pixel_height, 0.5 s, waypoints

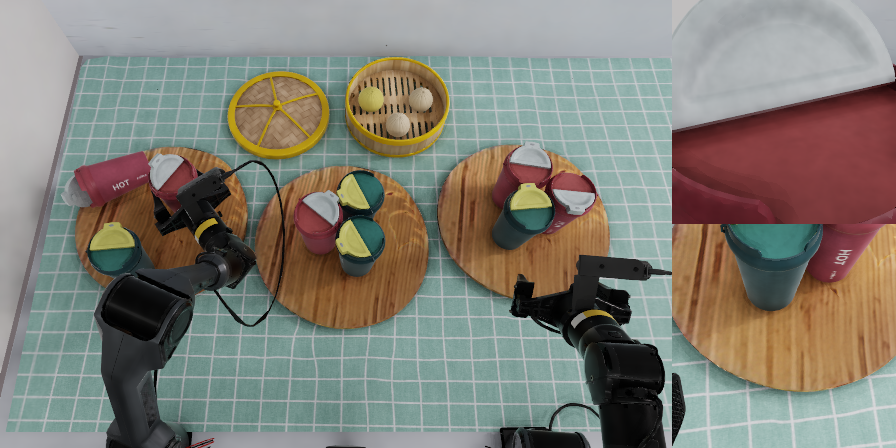R 322 747 217, 11 74 66, 99 -5 -11, 99. L -313 867 452, -60 19 78, 80 5 60, 77. Camera 969, -1 92 39, 100 1 0

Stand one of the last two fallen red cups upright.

R558286222500500500501 L177187096499499500489
